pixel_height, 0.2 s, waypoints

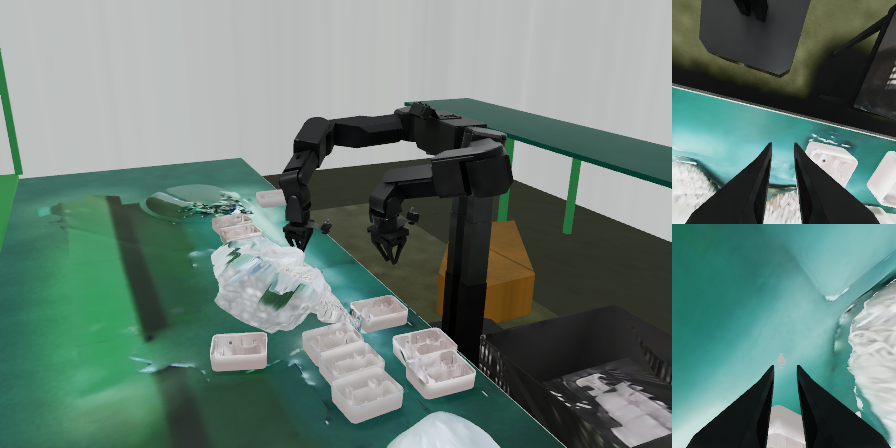R -113 731 1755, 0 100 0, -35 0 -94, 26. L 149 655 1521, 14 99 10, 59 0 -81, 25. Camera 765, 0 34 94, 100 0 0

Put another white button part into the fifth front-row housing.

R300254023500500501501 L391258110500500500501
